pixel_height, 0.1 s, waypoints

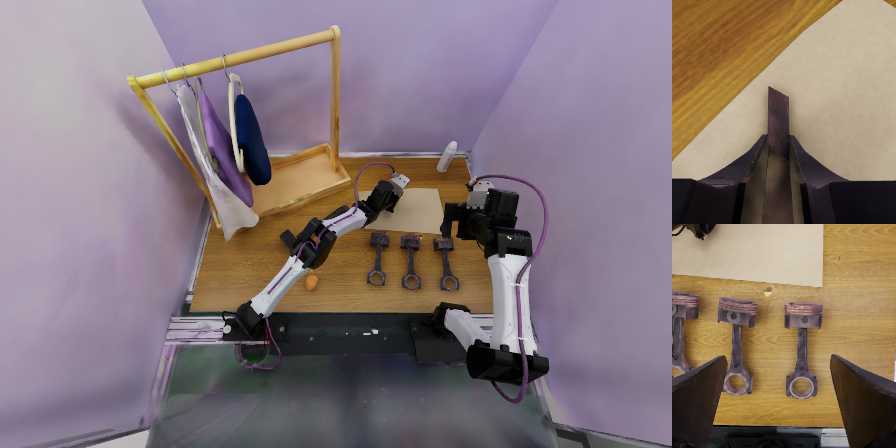R 362 725 395, -2 71 70, 100 0 2, 85. L 246 953 653, 65 38 65, 71 0 -71, 16. Camera 976, 0 87 49, 100 0 0

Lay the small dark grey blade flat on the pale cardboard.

R458226251500499500501 L396197024502500499484
